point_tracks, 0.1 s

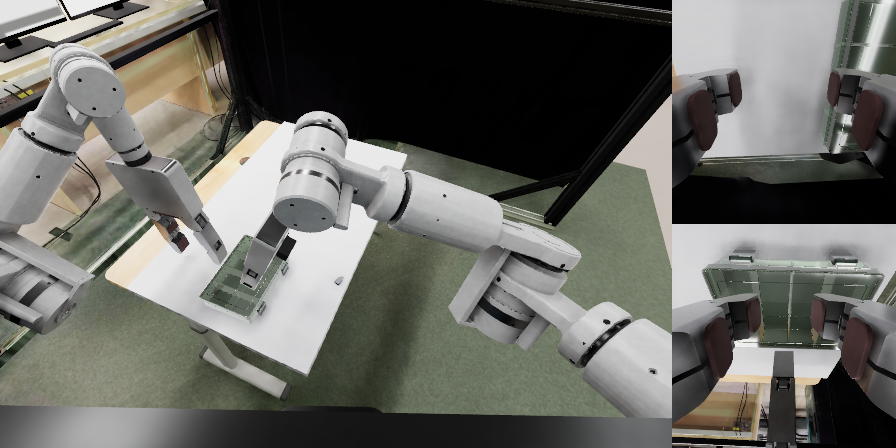R -181 105 746, -37 47 80, -38 71 -59, 66. L -339 69 801, 8 67 74, 92 23 -31, 102. Base. Head 0 50. Camera 717, 1 -64 -77
0: (268.7, 247.6, 0.650)
1: (267.9, 254.8, 0.772)
2: (248.5, 284.1, 0.721)
10: (179.2, 219.1, 0.712)
11: (220.3, 258.0, 0.782)
12: (181.8, 245.5, 0.820)
base: (0.000, 0.000, 0.000)
head: (0.000, 0.871)

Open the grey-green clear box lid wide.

0: (268.6, 248.4, 0.652)
1: (267.9, 255.4, 0.774)
2: (248.4, 284.8, 0.722)
10: (179.2, 218.9, 0.712)
11: (220.3, 257.8, 0.782)
12: (181.8, 245.3, 0.820)
head: (0.000, 0.870)
